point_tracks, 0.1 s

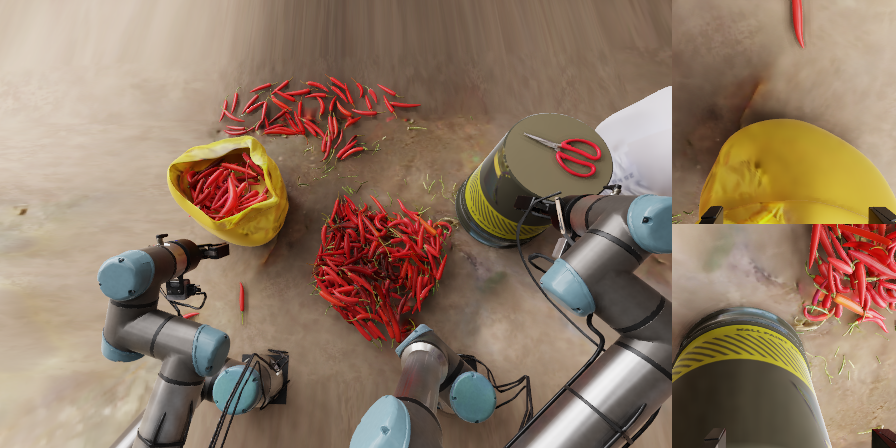R 453 -29 724, 8 -10 99, -95 -32 5, 88. L -331 59 832, 5 -9 99, -100 3 5, 87. Camera 1131, -6 -32 -94
0: (572.2, 214.9, 0.605)
1: (561.2, 218.6, 0.721)
2: (514.5, 203.5, 0.726)
10: (183.8, 255.4, 0.713)
11: (187.8, 247.1, 0.835)
12: (228.3, 246.2, 0.829)

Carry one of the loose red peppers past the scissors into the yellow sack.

0: (594.5, 186.8, 0.611)
1: (574.4, 209.3, 0.727)
2: (538.1, 177.0, 0.734)
10: (199.7, 264.6, 0.806)
11: (200.6, 266.0, 0.927)
12: (237.3, 263.5, 0.923)
